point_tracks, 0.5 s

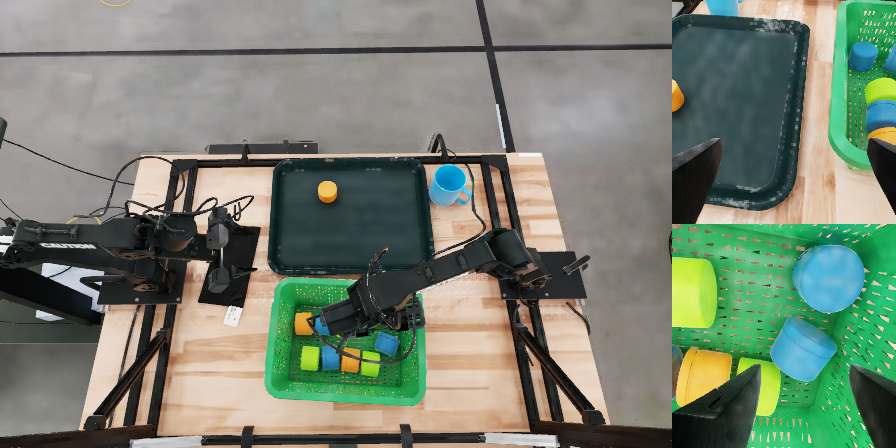R 103 232 901, 14 47 87, 98 -16 -8, 47. L -190 62 897, 84 12 53, 13 90 -41, 80. Camera 1036, -1 -42 -91
0: (379.3, 312.6, 0.796)
1: (367.2, 329.2, 0.903)
2: (396.8, 325.1, 0.898)
10: (195.8, 247.1, 0.834)
11: (251.9, 273.0, 0.877)
12: (249.8, 231.5, 0.918)

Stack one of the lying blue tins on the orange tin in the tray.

0: (375.6, 321.8, 0.810)
1: (363.6, 332.6, 0.924)
2: (398.9, 340.9, 0.900)
10: (195.8, 247.0, 0.834)
11: (251.8, 273.0, 0.877)
12: (249.8, 231.5, 0.918)
